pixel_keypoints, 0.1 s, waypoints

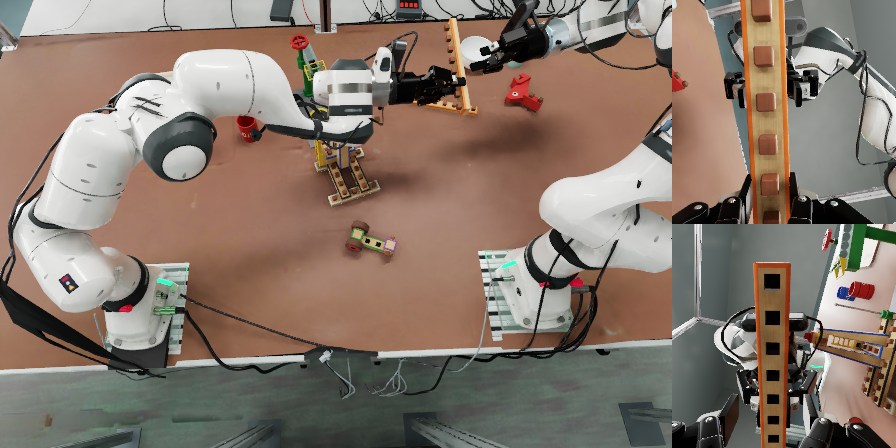R 360 -414 945, -94 31 -12, -5 23 97, 58. L 301 -340 924, 100 -6 6, 5 -21 -98, 32. Camera 1030, -1 -39 -92

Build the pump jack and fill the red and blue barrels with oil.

R683239500647242505636270497 L573298497622293516619300483
